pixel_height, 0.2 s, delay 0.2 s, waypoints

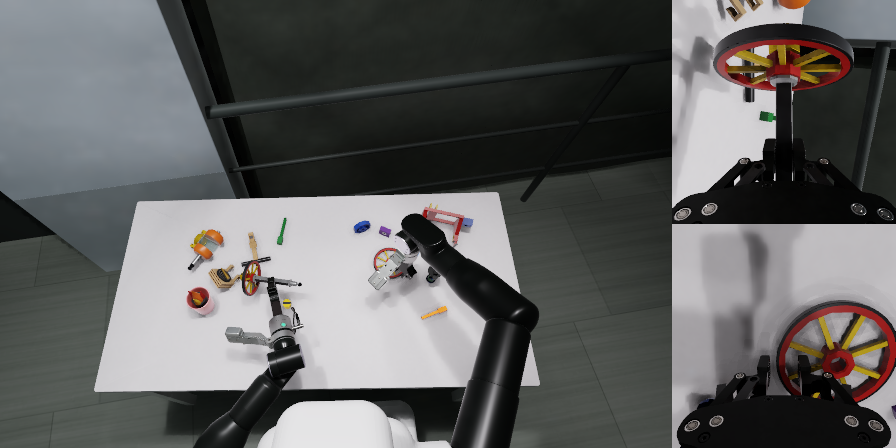R 197 1244 481, 0 100 1, -65 -1 76, 22. L -183 1171 416, -26 36 90, -13 -93 34, 12. Camera 1277, 0 89 46, 100 0 0

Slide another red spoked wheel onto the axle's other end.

R401272020500500499499 L272283105500500500488
